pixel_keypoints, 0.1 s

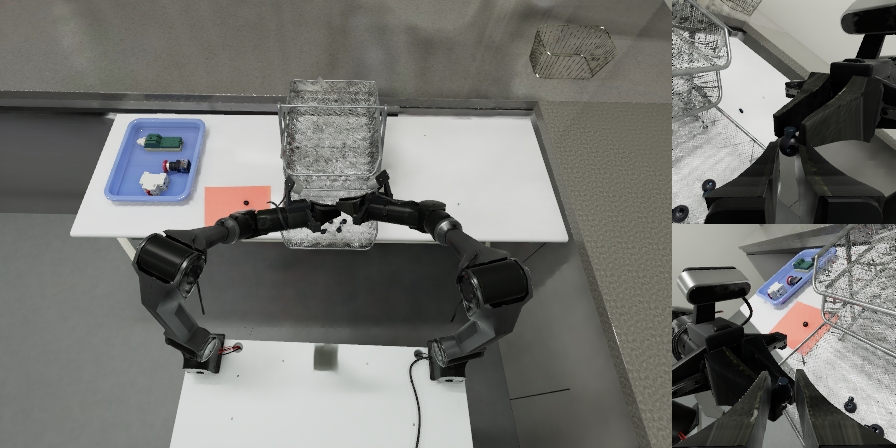R 16 -50 911, -90 -15 42, 44 -40 80, 17. L -2 -33 920, 94 -15 30, 33 40 -85, 14. Camera 978, 0 -48 -88

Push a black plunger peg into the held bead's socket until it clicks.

R560465482511459498517453490 L453496498499486517497481502
